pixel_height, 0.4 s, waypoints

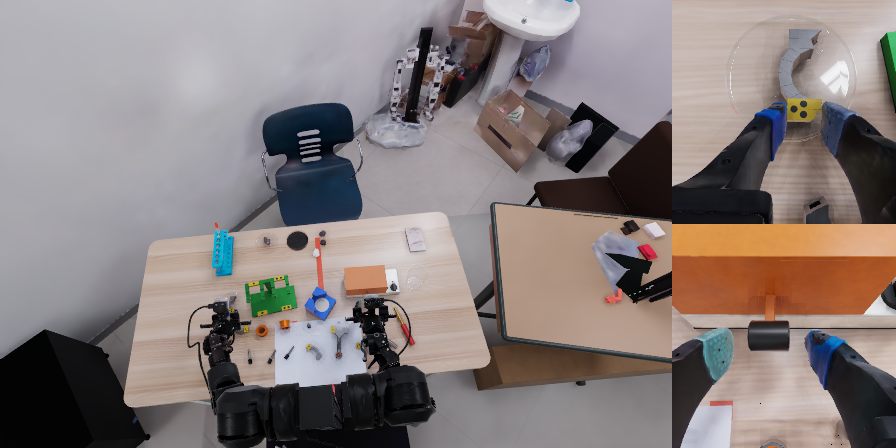R 81 1202 383, -7 54 84, 100 1 7, 46. L -395 1234 357, -5 70 71, 100 0 7, 21. Camera 1251, -2 87 50, 100 2 0

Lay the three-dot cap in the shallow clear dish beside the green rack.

R368300050500500500497 L232311018500500500479
